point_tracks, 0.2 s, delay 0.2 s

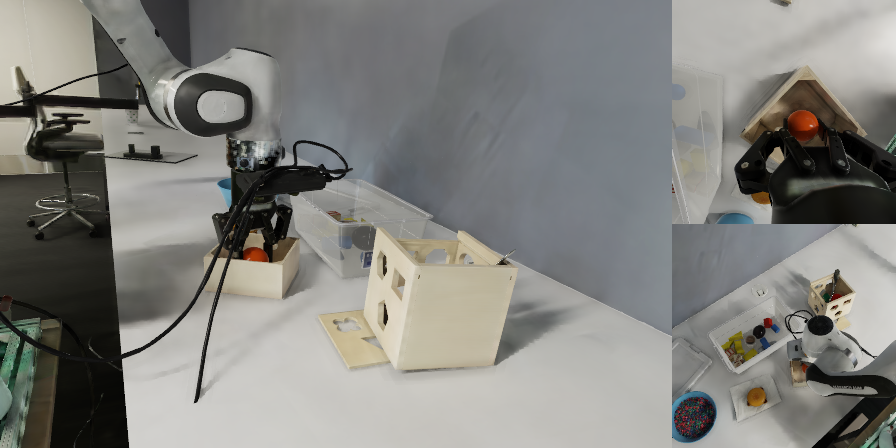R -145 65 810, -7 94 32, -80 14 -58, 52. Camera 356, 5 -95 -31
0: (254.4, 195.4, 0.771)
1: (271.5, 257.4, 0.831)
2: (234.7, 265.1, 0.789)

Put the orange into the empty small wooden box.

0: (254.2, 195.5, 0.775)
1: (262.3, 259.6, 0.822)
2: (245.9, 263.1, 0.803)
